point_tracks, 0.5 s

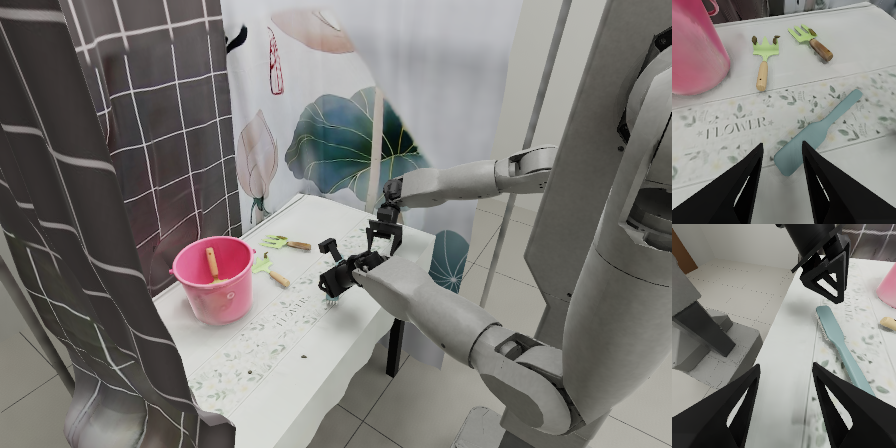R 130 88 1229, -26 89 -38, -95 -17 24, 62. L -22 158 1131, -49 28 82, 73 -38 57, 46. Base. Camera 850, 0 -83 -56
0: (388.3, 217.8, 1.274)
1: (393.4, 256.2, 1.219)
2: (366.4, 250.9, 1.239)
10: (350.8, 274.2, 1.033)
11: (336.6, 276.5, 1.150)
12: (318.8, 287.6, 1.113)
base: (0.000, 0.000, 0.000)

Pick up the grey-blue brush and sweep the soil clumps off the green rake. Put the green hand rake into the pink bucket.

0: (388.2, 217.7, 1.274)
1: (393.6, 256.2, 1.219)
2: (366.2, 250.9, 1.239)
10: (350.8, 274.2, 1.032)
11: (336.7, 276.4, 1.150)
12: (318.7, 287.7, 1.113)
base: (0.025, 0.005, 0.000)
